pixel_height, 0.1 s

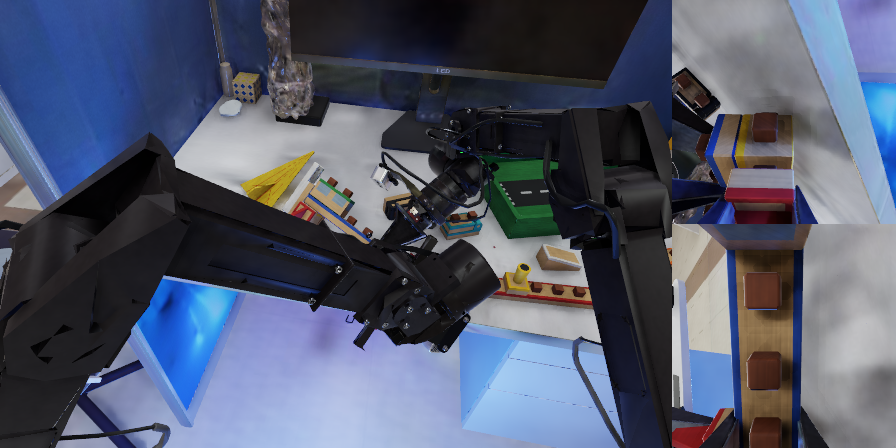R 86 485 436, -74 57 -36, 27 74 62, 31. L 84 482 375, -1 64 77, -56 64 -54, 31. Camera 536, 2 71 71, 100 -3 0

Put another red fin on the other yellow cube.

R385249050500499498469 L387281047497505496469
